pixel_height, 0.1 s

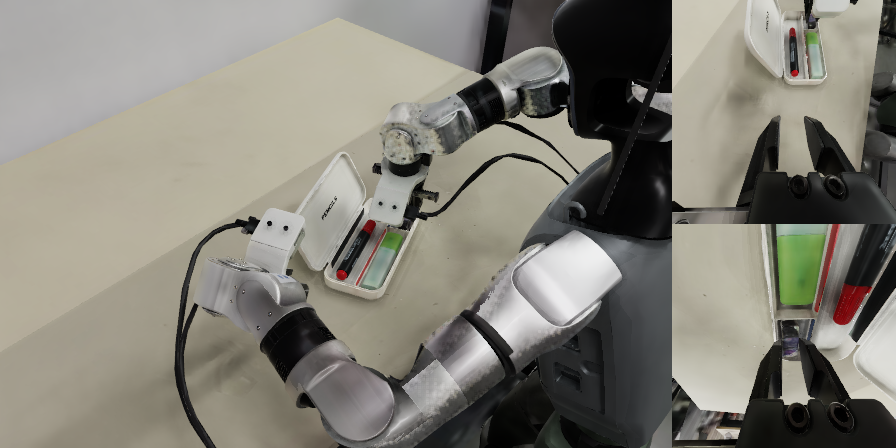R 108 650 780, 9 98 16, -92 2 40, 16. L -51 591 562, 30 71 64, 91 -2 -41, 25. Camera 677, 0 65 76, 100 0 0

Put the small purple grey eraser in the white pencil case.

R405214028500498501484 L294291086500500500499
